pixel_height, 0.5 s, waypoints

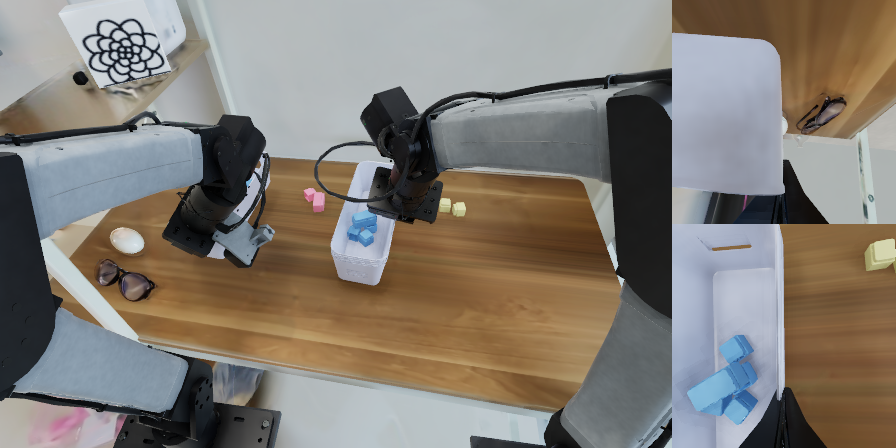R 71 458 452, -5 90 44, 95 17 -25, 1. L -267 434 401, -59 76 29, -27 15 -95, 1. Camera 550, -5 73 69, 100 7 0

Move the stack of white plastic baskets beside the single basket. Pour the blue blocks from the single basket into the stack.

R402219077499505493539 L188235116500500500499
